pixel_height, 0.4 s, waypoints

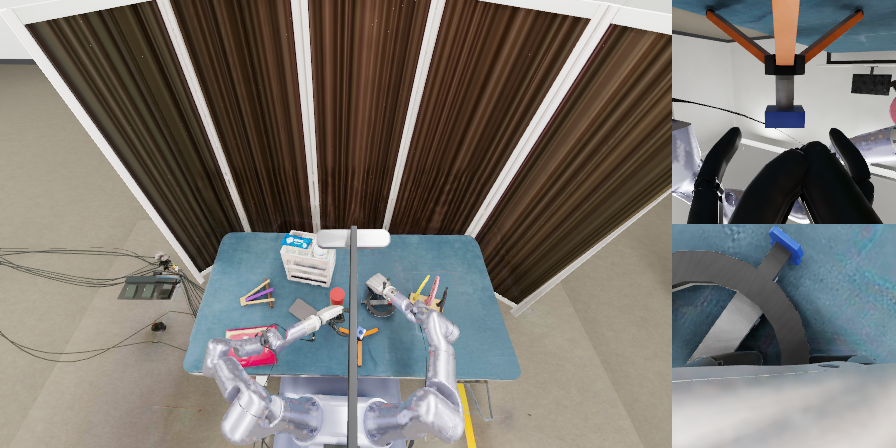R 181 1274 576, -17 97 -16, -61 2 79, 35, tips -14 95 116, -32 120 143, -31 74 86, -43 74 67, -58 71 57. L 57 1170 387, 85 18 -50, 51 0 86, 70, tips 26 83 132, 44 139 146, 34 77 77, 47 83 63, 62 81 51. Camera 1289, 0 79 62, 100 0 0

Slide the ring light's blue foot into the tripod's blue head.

R374293026500500500506t500501499i500500500 L350326118500500500498t500500500i500500500
